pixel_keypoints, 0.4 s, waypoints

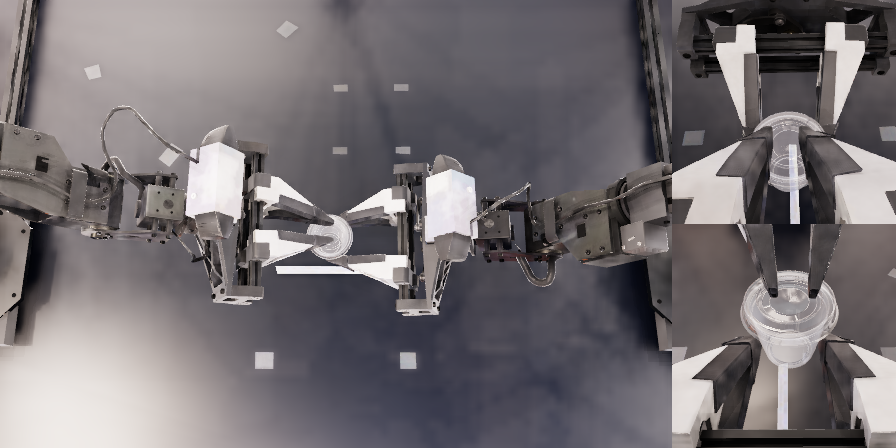R 2 19 720, -96 7 28, 1 -96 27, 31. L -14 6 681, 90 12 41, 0 96 -28, 14. Camera 814, -1 -28 -96

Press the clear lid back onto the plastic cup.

R615513498501554499501494497 L366498534478541535479500533
